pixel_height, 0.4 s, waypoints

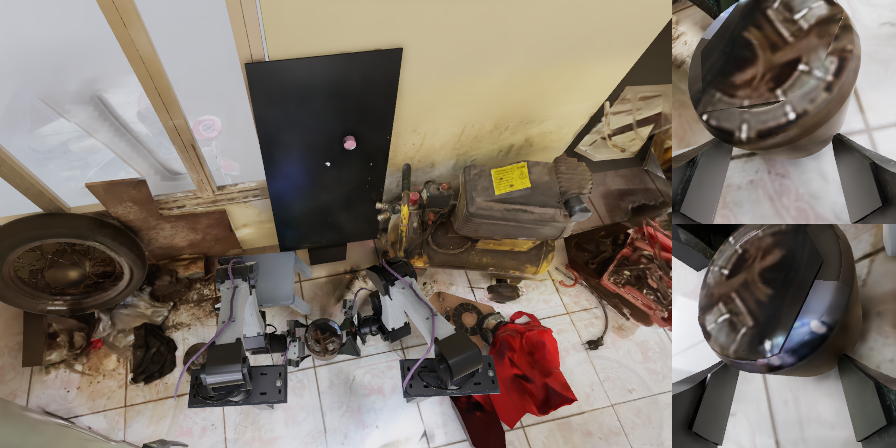R 28 1355 288, -92 38 -11, 7 43 90, 87. L -78 1358 284, 93 35 13, 3 29 -96, 87. Camera 1413, 1 89 46, 100 -1 0

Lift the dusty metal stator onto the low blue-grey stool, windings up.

R336340064501494504494 L311341061503505494494
